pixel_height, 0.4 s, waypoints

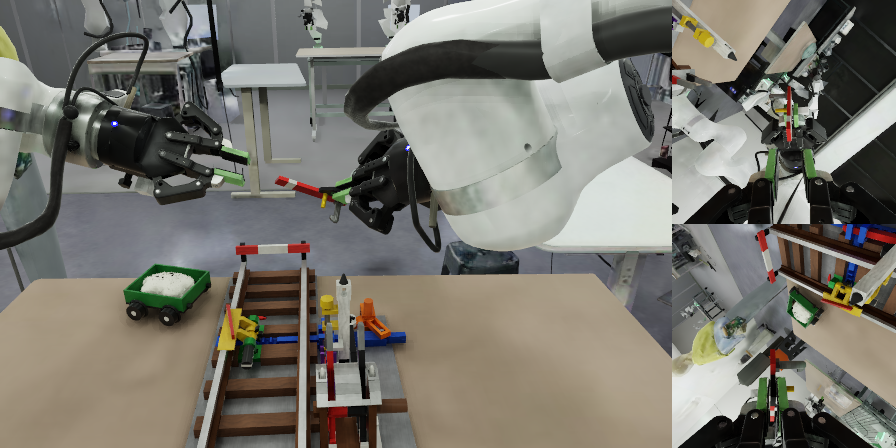R 10 233 585, -61 46 64, -18 71 -68, 5. L -125 203 595, 96 26 -4, 22 -71 67, 20. Camera 557, 0 43 90, 100 1 0

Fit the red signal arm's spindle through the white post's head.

R343190330501502502495 L238168354500500500501
